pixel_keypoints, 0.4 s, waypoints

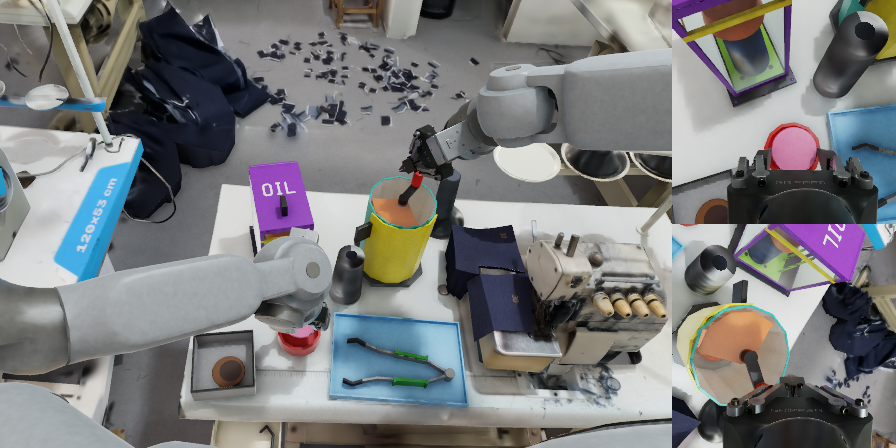R 119 -98 911, -39 17 91, -45 -89 -3, 0. L -62 171 877, -2 36 93, 98 18 -5, 55. Camera 854, 8 -63 -78

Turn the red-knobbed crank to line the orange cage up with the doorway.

R617396496580432496575417496 L460636519484660517445649517
